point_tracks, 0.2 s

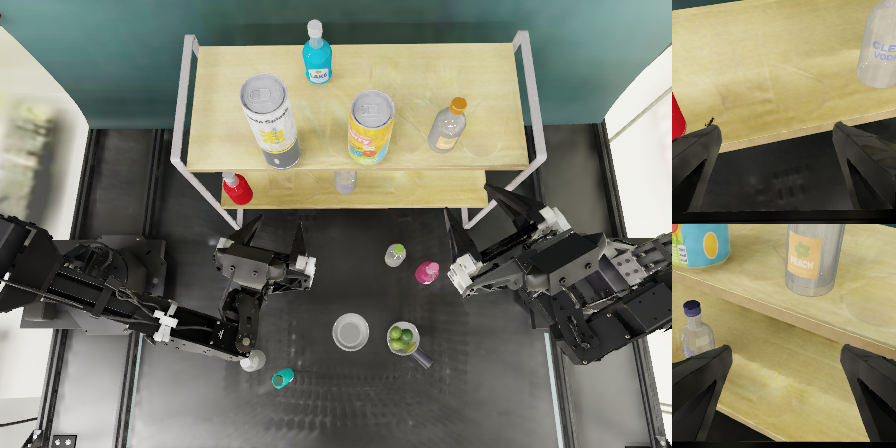R 183 -26 558, -45 -80 40, 88 -47 7, 60. L -93 -1 689, 21 -82 54, 98 21 -6, 59. Camera 894, -2 -27 -96
0: (530.7, 281.1, 0.510)
1: (447.2, 218.8, 0.555)
2: (498.7, 190.8, 0.561)
10: (257.1, 289.1, 0.625)
11: (302.8, 228.6, 0.687)
12: (256.3, 218.7, 0.692)

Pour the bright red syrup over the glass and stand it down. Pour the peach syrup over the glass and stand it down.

0: (529.0, 269.5, 0.488)
1: (445.1, 201.8, 0.532)
2: (500.9, 175.7, 0.539)
10: (248.0, 289.3, 0.622)
11: (289.1, 225.0, 0.684)
12: (241.1, 219.4, 0.688)
